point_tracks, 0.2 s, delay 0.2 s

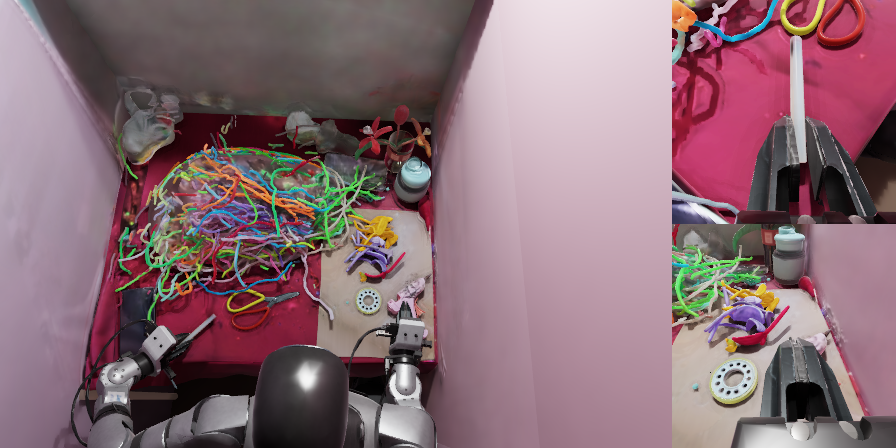R 144 173 1018, 10 -79 60, 99 11 -2, 0. L -324 252 1068, 57 -28 77, 68 68 -26, 9. Camera 1108, 1 -34 -94
0: (404.3, 362.0, 0.946)
1: (400.2, 306.1, 1.019)
2: (409.8, 307.2, 1.018)
10: (139.5, 367.0, 0.976)
11: (191.9, 344.2, 1.065)
12: (183.9, 334.2, 1.072)

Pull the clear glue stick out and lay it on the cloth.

0: (404.3, 362.0, 0.946)
1: (400.1, 306.1, 1.019)
2: (409.7, 307.2, 1.018)
10: (136.4, 367.8, 0.979)
11: (186.9, 344.0, 1.071)
12: (181.4, 337.2, 1.076)
